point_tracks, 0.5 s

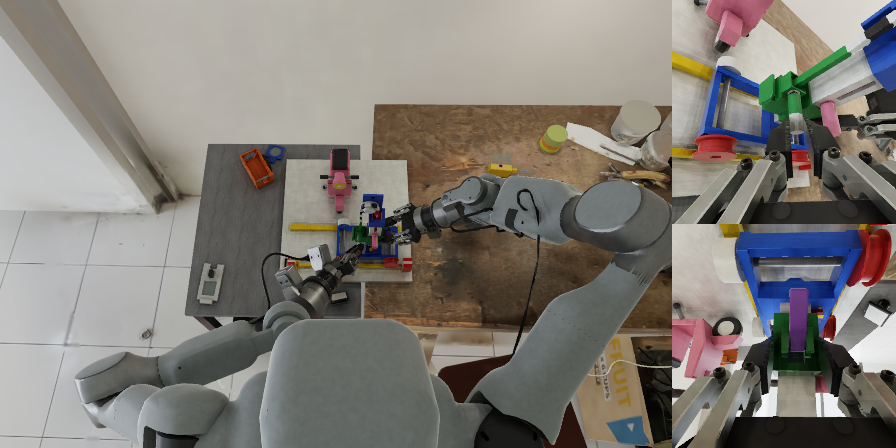R 105 25 1223, -70 26 67, -4 91 -40, 38. L 54 56 1189, 52 -46 72, 69 -27 -67, 12. Camera 1229, -1 -40 -91
0: (419.2, 220.9, 1.143)
1: (379.4, 223.2, 1.235)
2: (379.3, 245.2, 1.211)
10: (332.4, 274.8, 1.103)
11: (363.7, 246.1, 1.179)
12: (354.1, 249.4, 1.200)

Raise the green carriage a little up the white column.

0: (419.2, 220.9, 1.143)
1: (379.4, 230.3, 1.227)
2: (379.3, 237.9, 1.219)
10: (331.4, 272.2, 1.106)
11: (360.8, 244.1, 1.186)
12: (354.7, 246.1, 1.199)
